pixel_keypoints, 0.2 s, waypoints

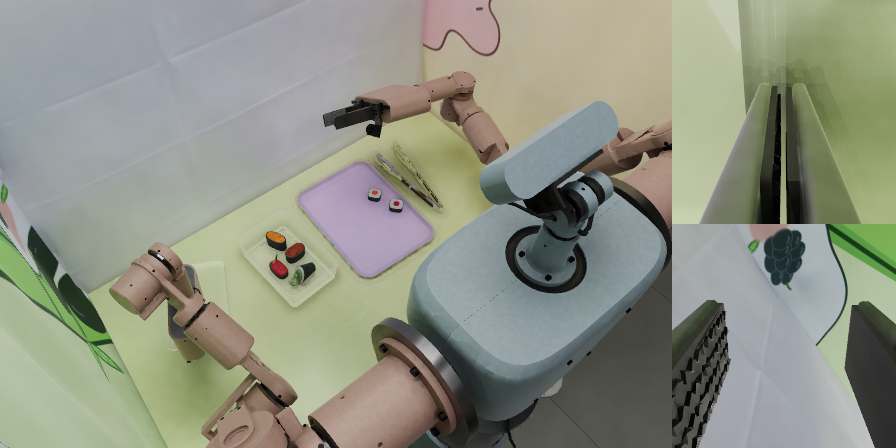R -2 -209 1237, -87 32 -37, 46 24 -86, 40. L -273 240 1235, -1 57 82, 18 81 -56, 1. Camera 1180, 0 -57 -82

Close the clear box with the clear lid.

R549323500493344498505348502 L363620489368661494367651491
